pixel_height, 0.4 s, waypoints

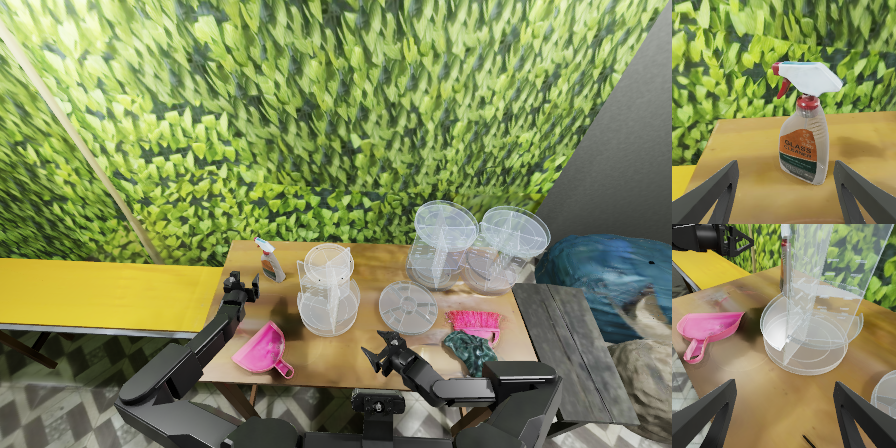R 101 958 402, -65 33 68, 72 -2 70, 69. L -324 977 652, 10 18 98, 99 1 -11, 68. Camera 1170, -1 73 68, 100 1 0

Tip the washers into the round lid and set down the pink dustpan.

R335358139492495493501 L244273212500503499501
